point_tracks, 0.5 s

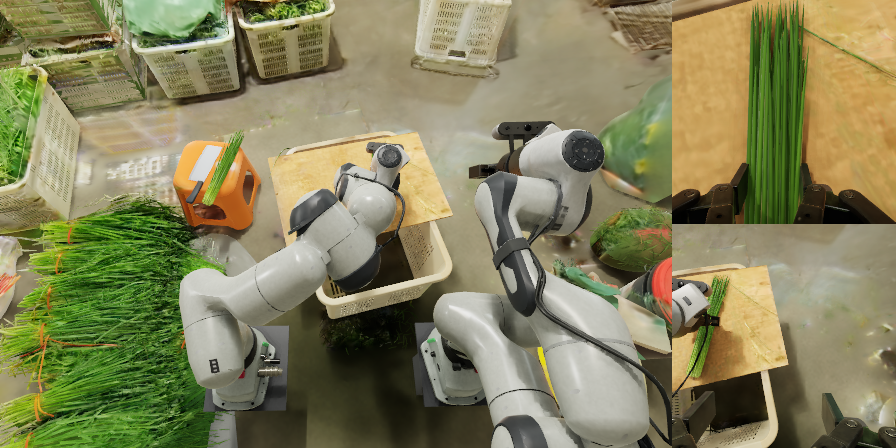R 390 -123 966, 1 -2 100, 100 -3 -1, 88. L 153 -161 1419, 3 7 100, 100 8 -4, 45. Camera 1205, 0 -46 -89
0: (514.6, 168.7, 0.846)
1: (471.1, 175.0, 0.966)
2: (514.7, 173.7, 0.965)
10: (380.6, 173.3, 1.299)
11: (386.8, 180.6, 1.418)
12: (369.0, 179.3, 1.420)

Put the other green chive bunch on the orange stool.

10: (364.1, 158.4, 1.248)
11: (366.3, 166.4, 1.367)
12: (359.2, 165.9, 1.368)
